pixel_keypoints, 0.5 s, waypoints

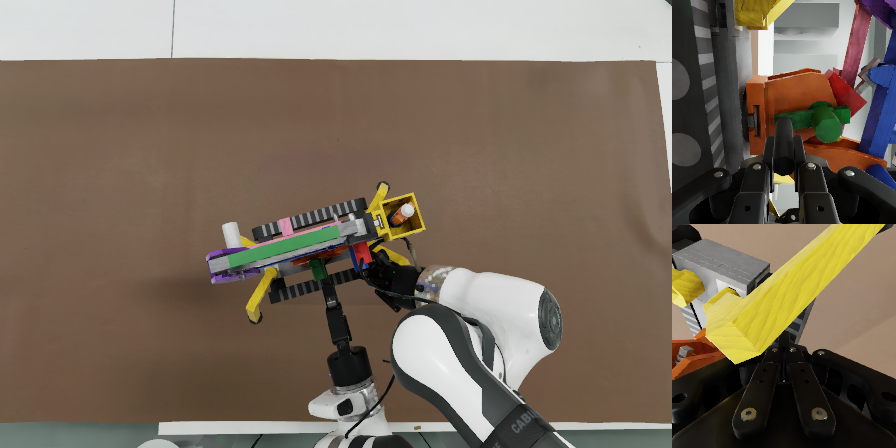R 55 101 682, -57 -5 82, 39 87 32, 0. L -12 125 642, -26 -96 12, -1 -12 -99, 16. Camera 748, 0 -11 -99

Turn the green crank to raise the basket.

R570592518526570517528579515 L531692456512594467512593443
